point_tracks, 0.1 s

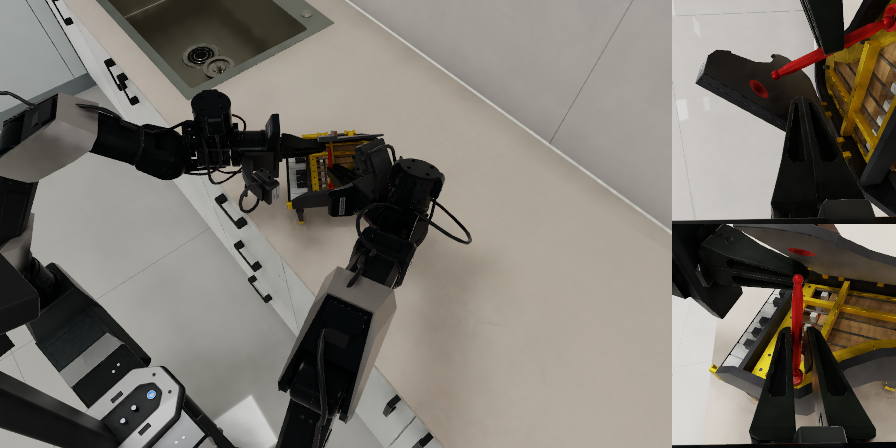R -3 -90 780, -58 -56 59, 82 -36 45, 6. L -30 -132 787, 98 -4 17, -13 53 84, 0. Camera 750, -1 -52 -85
0: (378.6, 209.6, 0.709)
1: (327.7, 173.7, 0.774)
2: (340.2, 169.0, 0.786)
10: (247.0, 147.9, 0.766)
11: (317.7, 151.0, 0.795)
12: (318.8, 143.2, 0.778)

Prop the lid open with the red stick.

0: (378.6, 209.7, 0.709)
1: (329.2, 173.2, 0.776)
2: (338.8, 169.6, 0.785)
10: (248.3, 152.6, 0.769)
11: (318.6, 156.4, 0.799)
12: (319.8, 148.7, 0.782)
